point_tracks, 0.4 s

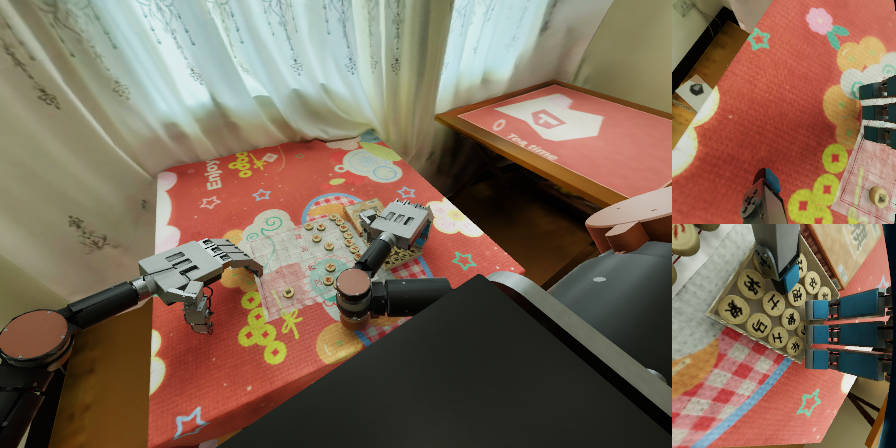R 163 49 788, 13 70 70, -92 35 -18, 22, tips -99 -68 134, -92 -100 129, -67 -117 126, -41 -132 122. L -277 189 629, -18 79 59, 10 -58 81, 145, tips -104 36 147, -159 207 126, -127 221 126, -95 234 127. Base. Head -32 46. Camera 613, 0 -70 -71
0: (393.3, 210.5, 0.704)
1: (399.0, 238.5, 0.791)
2: (386.3, 243.8, 0.784)
3: (-0.099, -0.068, 0.134)
4: (-0.092, -0.100, 0.129)
5: (-0.067, -0.117, 0.126)
6: (-0.041, -0.132, 0.122)
10: (211.5, 270.3, 0.559)
11: (230.6, 279.6, 0.696)
12: (197.5, 339.1, 0.563)
13: (-0.104, 0.036, 0.147)
14: (-0.159, 0.207, 0.126)
15: (-0.127, 0.221, 0.126)
16: (-0.095, 0.234, 0.127)
base: (0.000, 0.000, 0.000)
head: (-0.557, 0.802)

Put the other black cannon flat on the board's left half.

0: (393.3, 210.3, 0.705)
1: (398.1, 239.0, 0.791)
2: (387.3, 243.4, 0.785)
3: (-0.098, -0.068, 0.134)
4: (-0.091, -0.100, 0.128)
5: (-0.062, -0.108, 0.119)
6: (-0.036, -0.123, 0.114)
10: (211.6, 270.2, 0.559)
11: (230.5, 279.7, 0.696)
12: (197.6, 339.0, 0.562)
16: (-0.095, 0.235, 0.127)
base: (0.000, 0.000, -0.001)
head: (-0.555, 0.801)
